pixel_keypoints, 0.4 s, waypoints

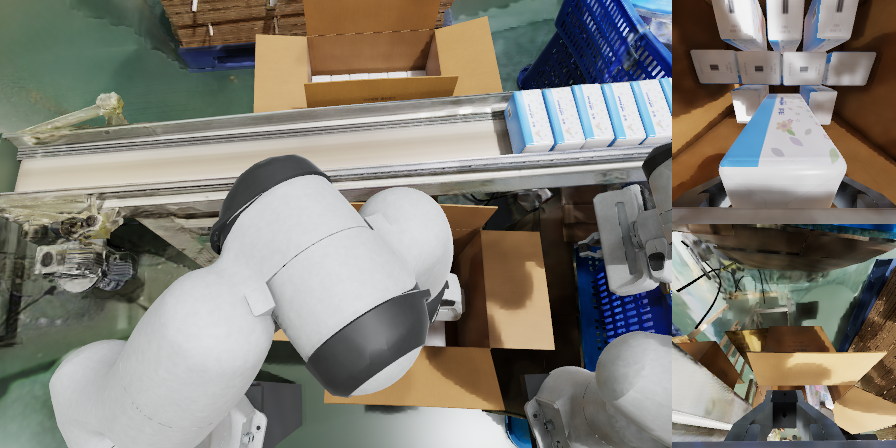R 504 50 899, -61 26 75, -3 94 -35, 0. L 153 209 952, 1 68 73, 100 3 -4, 49. Camera 906, -3 -35 -94

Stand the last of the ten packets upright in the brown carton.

R815515500 L574605560582651554555650554
